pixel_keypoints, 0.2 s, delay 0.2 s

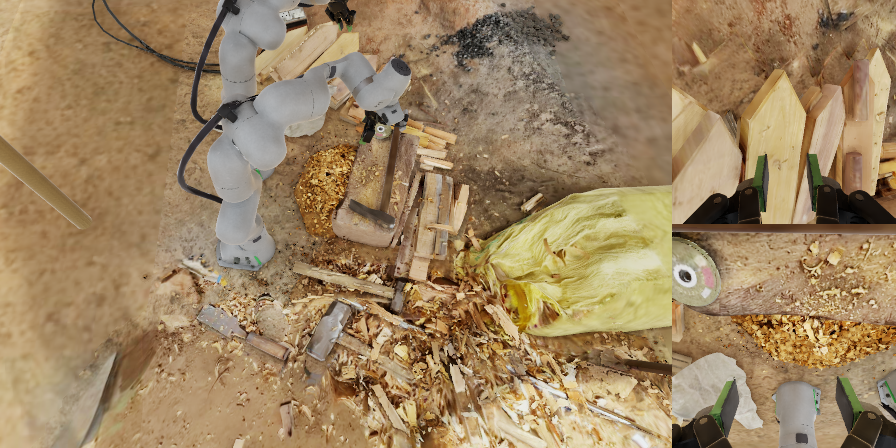R 101 -329 1556, -26 38 89, -15 89 -42, 88. L 41 -827 1810, 29 35 89, 84 35 -41, 37. Camera 1524, 0 -45 -89

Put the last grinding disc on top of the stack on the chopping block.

R530349477522360479518397479 L502173500514209501505206499
